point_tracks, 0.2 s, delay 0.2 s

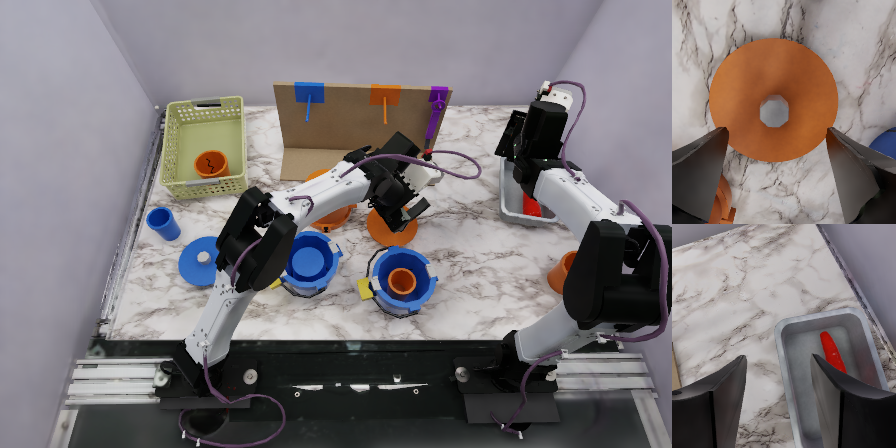R 419 -183 870, 35 -52 78, 92 33 -20, 52. L 136 -27 902, 49 21 85, 46 76 -46, 80. Camera 852, 0 -49 -87
0: (521.6, 164.5, 0.776)
1: (503.9, 139.4, 0.877)
2: (536.0, 148.3, 0.863)
10: (372.8, 199.0, 0.800)
11: (404.9, 228.7, 0.879)
12: (382.4, 197.1, 0.925)

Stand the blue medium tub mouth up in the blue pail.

0: (521.5, 164.6, 0.776)
1: (503.9, 139.4, 0.877)
2: (536.0, 148.4, 0.862)
10: (349.2, 198.3, 0.715)
11: (383.5, 228.6, 0.804)
12: (352.9, 198.1, 0.844)
